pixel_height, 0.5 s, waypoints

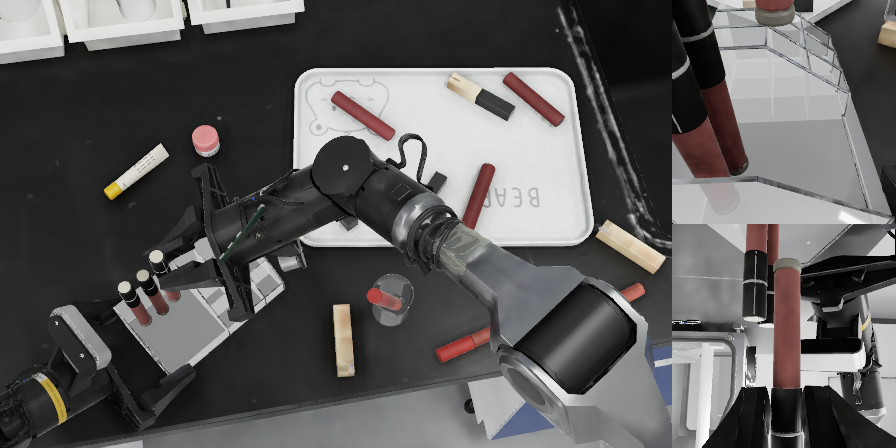R -168 796 314, -85 48 -22, 29 7 -95, 14. L -210 942 281, 68 41 60, 66 -1 -75, 93. Camera 968, 0 91 41, 100 0 0

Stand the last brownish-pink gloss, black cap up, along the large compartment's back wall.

R174269108500504497486 L153340027500500500490
